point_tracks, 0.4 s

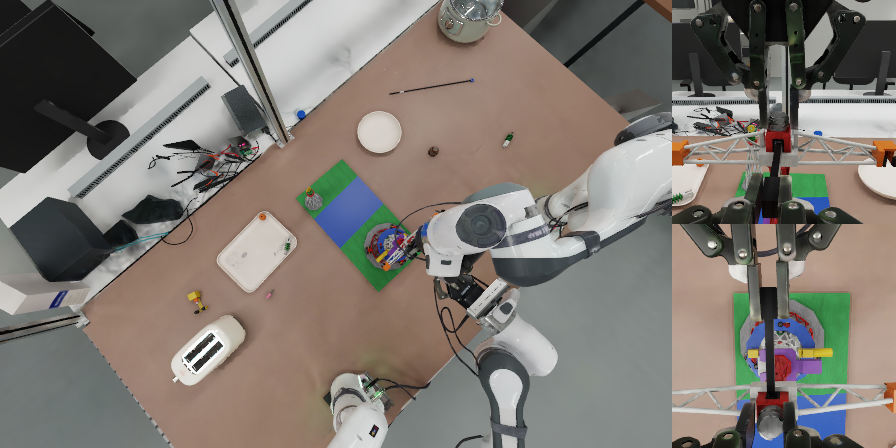R 226 48 765, 0 12 99, -73 68 -8, 20. L 283 112 782, -68 -65 34, 71 -70 8, 11. Camera 1181, 0 -14 -99
0: (430.8, 237.9, 0.646)
1: (421.1, 236.1, 0.766)
2: (411.1, 245.9, 0.763)
10: (469.1, 293.4, 0.742)
11: (437.8, 258.9, 0.784)
12: (430.3, 266.6, 0.781)

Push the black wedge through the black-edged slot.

0: (430.5, 236.9, 0.646)
1: (418.4, 237.7, 0.766)
2: (413.3, 242.6, 0.764)
10: (468.7, 294.0, 0.745)
11: (436.3, 260.8, 0.787)
12: (431.5, 265.8, 0.786)
